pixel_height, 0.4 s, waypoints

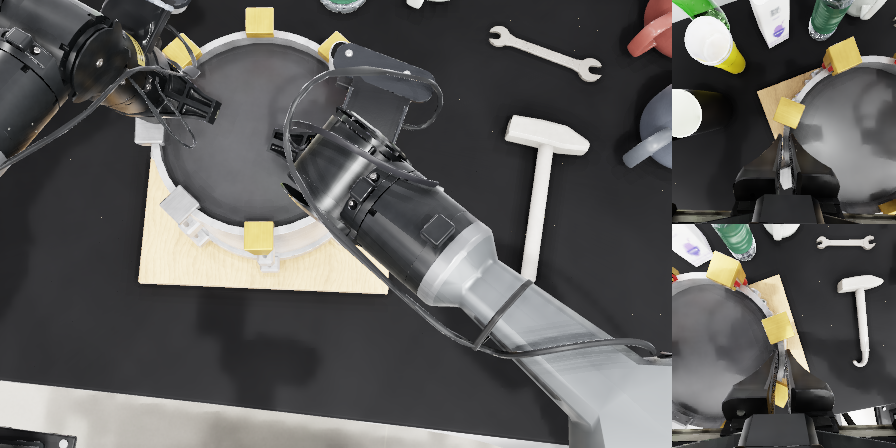R 21 664 207, 7 95 32, 94 5 -34, 8. L -159 663 277, 10 97 23, 92 0 -39, 7. Camera 800, 0 97 22, 100 0 0

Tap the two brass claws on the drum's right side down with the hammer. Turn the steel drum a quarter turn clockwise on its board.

R342190145500534518492 L183064143503535498493
